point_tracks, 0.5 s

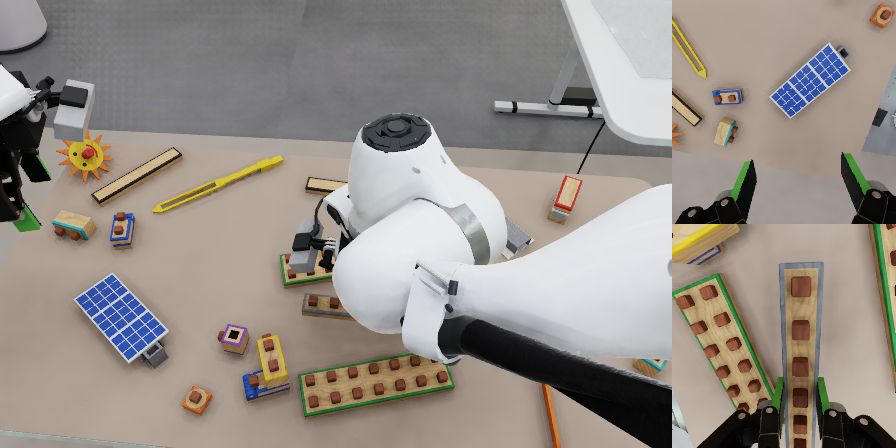R 61 126 753, 0 63 77, 12 -77 63, 32. L -378 -28 633, 0 63 77, 19 76 -62, 81. Camera 738, 0 -64 -77
0: (382.0, 262.0, 0.660)
1: (375.4, 323.7, 0.737)
2: (377.7, 293.5, 0.769)
10: (-16.9, 127.2, 0.541)
11: (27.7, 232.8, 0.602)
12: (42.1, 173.8, 0.665)

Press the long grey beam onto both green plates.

0: (377.6, 252.6, 0.653)
1: (369.6, 305.8, 0.741)
2: (375.4, 295.3, 0.752)
10: (-16.8, 127.1, 0.541)
11: (27.7, 232.9, 0.602)
12: (42.0, 173.8, 0.665)
